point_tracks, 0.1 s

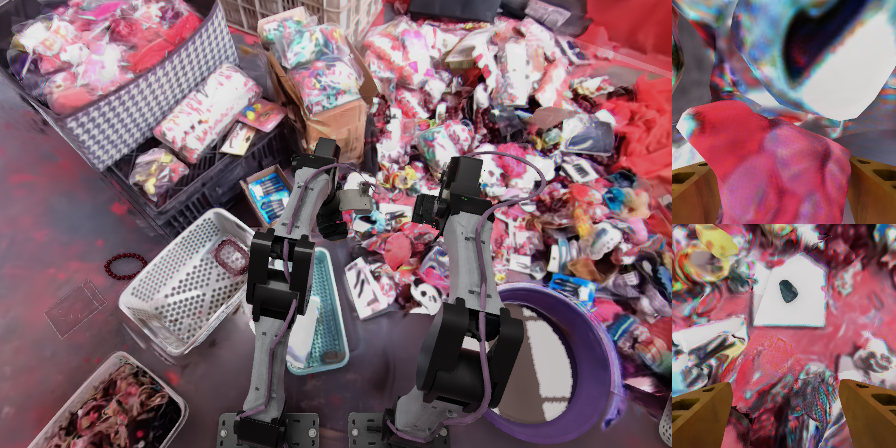R 232 -19 854, 11 -1 99, 97 22 -10, 69. L 4 -12 951, 25 40 88, 13 89 -43, 72. Camera 884, 1 -41 -91
0: (450.0, 214.5, 0.735)
1: (420.2, 211.0, 0.859)
2: (460.0, 219.7, 0.849)
10: (324.2, 197.3, 0.845)
11: (339.9, 236.1, 0.931)
12: (335.1, 203.3, 0.971)

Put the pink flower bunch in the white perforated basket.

0: (448.9, 215.6, 0.733)
1: (419.2, 211.9, 0.857)
2: (459.0, 220.5, 0.848)
10: (324.8, 194.0, 0.825)
11: (340.6, 232.8, 0.912)
12: (335.9, 201.6, 0.949)
